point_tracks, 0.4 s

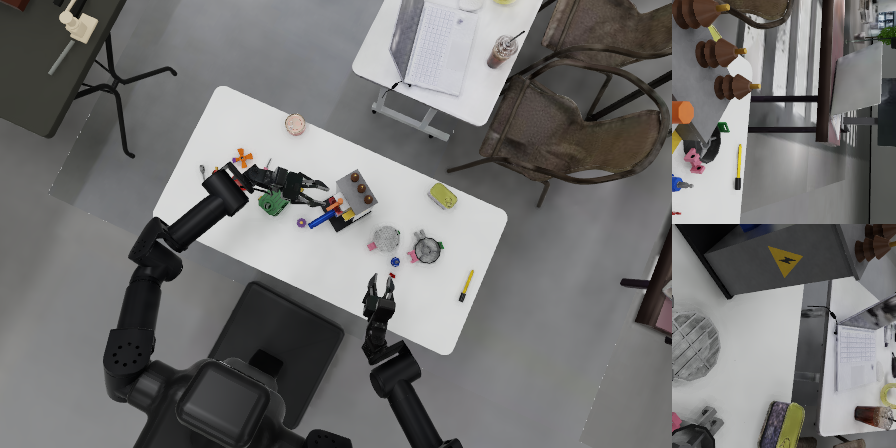R 142 173 1168, 19 -76 62, 97 23 -1, 35. L -38 -83 1131, 94 26 23, -24 97 -9, 37. Camera 1383, 0 -10 -100
0: (377.2, 315.5, 1.093)
1: (373.2, 278.0, 1.168)
2: (390.6, 282.1, 1.167)
10: (284.2, 184.9, 1.103)
11: (320.8, 205.3, 1.129)
12: (325.5, 187.0, 1.134)

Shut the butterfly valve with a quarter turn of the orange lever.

0: (377.2, 315.6, 1.093)
1: (373.2, 278.1, 1.168)
2: (390.6, 282.3, 1.167)
10: (288.7, 185.8, 1.105)
11: (324.8, 206.5, 1.131)
12: (329.7, 188.2, 1.136)
